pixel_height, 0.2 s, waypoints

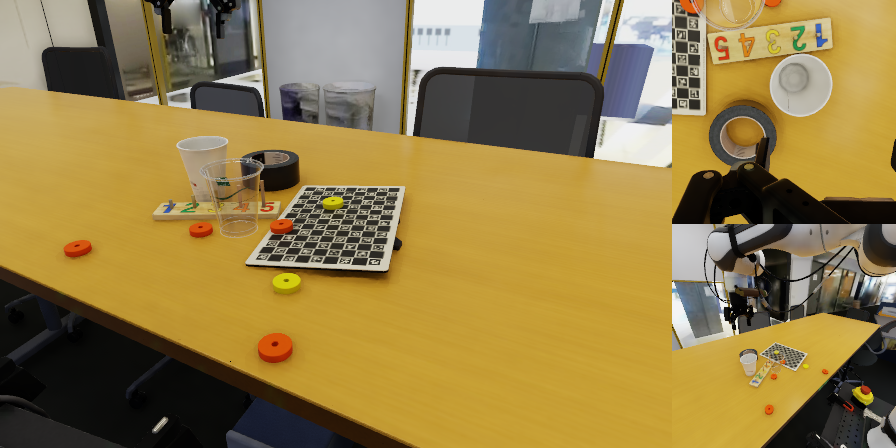R -234 52 800, -9 99 -6, -99 -8 14, 88. Camera 332, 0 44 90, 100 1 0

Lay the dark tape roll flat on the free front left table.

R227072217503498495500
